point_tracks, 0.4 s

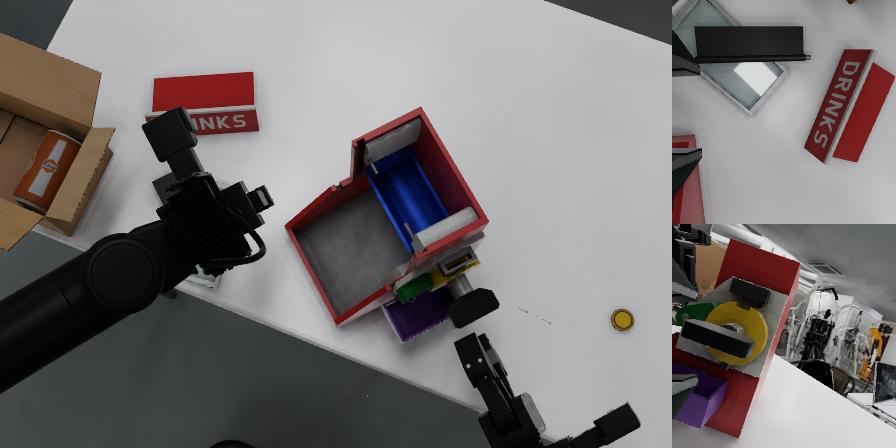R 162 142 946, -41 -87 29, 35 14 93, 58. L -123 -14 991, 5 -9 99, 89 -46 -8, 58. Camera 1075, 0 -25 -97
0: (522.0, 441.0, 0.912)
1: (466.8, 344.8, 0.910)
2: (479.4, 345.0, 0.982)
10: (217.3, 220.9, 0.872)
11: (264.0, 198.0, 0.988)
12: (208.3, 227.1, 0.994)

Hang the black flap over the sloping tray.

0: (548.2, 436.8, 0.914)
1: (480.5, 348.1, 0.916)
2: (499.9, 343.4, 0.986)
10: (195.5, 223.4, 0.905)
11: (231.6, 199.7, 1.025)
12: (175.0, 228.5, 1.022)
